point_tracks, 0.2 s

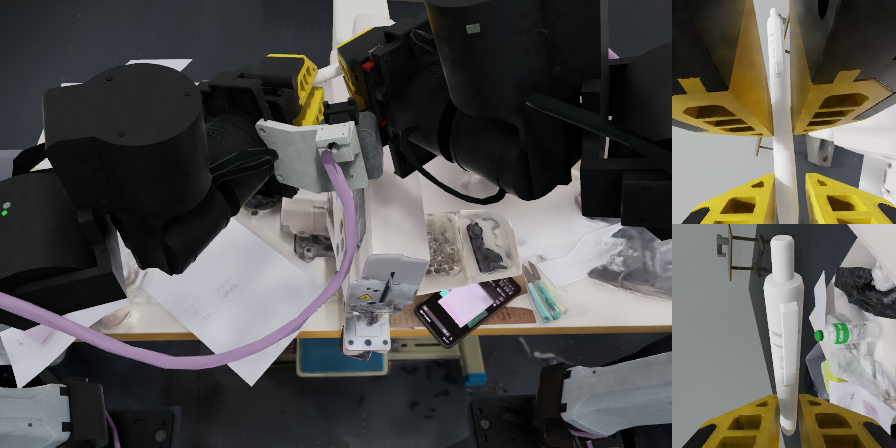R 16 -126 381, -52 -47 71, 28 69 66, 10. L -24 -116 390, 50 -68 54, 23 70 67, 15. Camera 706, 2 -52 -85
0: (458.8, 114.6, 0.295)
1: (350.5, 53.3, 0.371)
2: (359.6, 86.2, 0.391)
10: (216.0, 174.7, 0.325)
11: (312.8, 104.1, 0.402)
12: (301.2, 66.3, 0.378)

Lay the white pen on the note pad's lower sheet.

0: (459.4, 114.2, 0.295)
1: (351.6, 55.6, 0.372)
2: (359.3, 83.3, 0.389)
10: (217.1, 172.5, 0.324)
11: (312.5, 97.1, 0.397)
12: (303.4, 67.9, 0.379)
